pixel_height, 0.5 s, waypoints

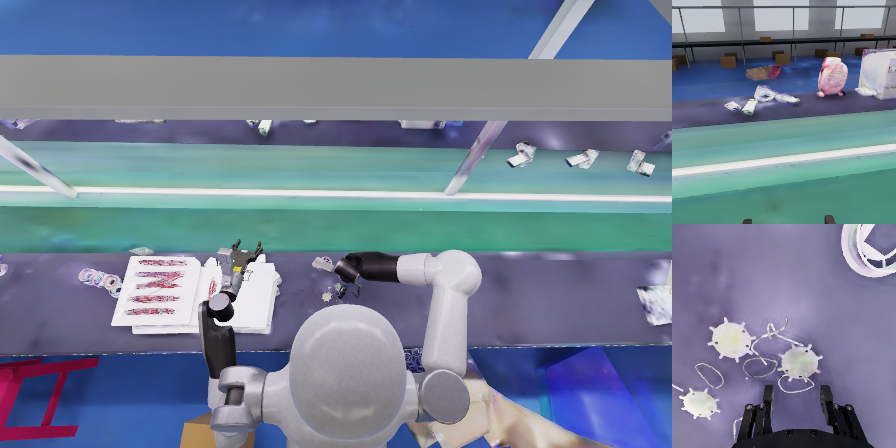R 61 1198 295, 0 100 0, 54 0 84, 45. L -299 996 411, 12 28 95, 99 0 -13, 69. Camera 1224, 2 89 45, 100 -2 0

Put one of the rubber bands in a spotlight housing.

R345291012500500500499
